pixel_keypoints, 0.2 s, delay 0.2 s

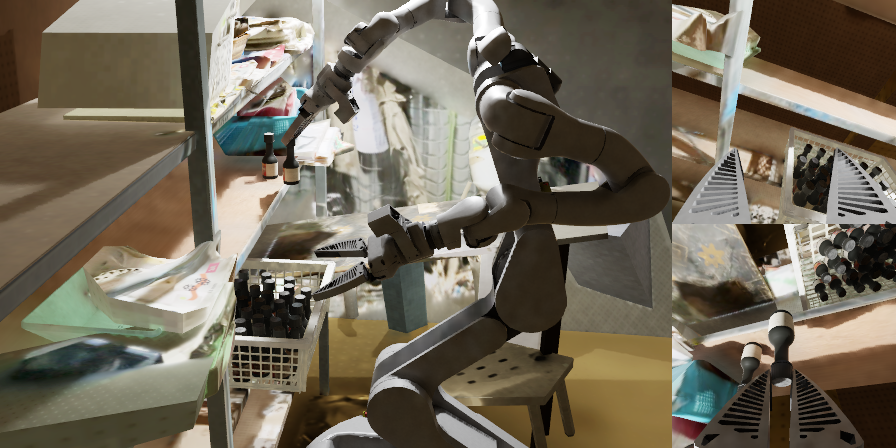R -124 -229 2108, -59 64 50, -39 31 -86, 26. L -35 102 1614, -91 32 27, 2 -62 79, 119. Camera 652, 0 -94 -34

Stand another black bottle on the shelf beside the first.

R463319517440363514435367519 L537547500484543499482607502
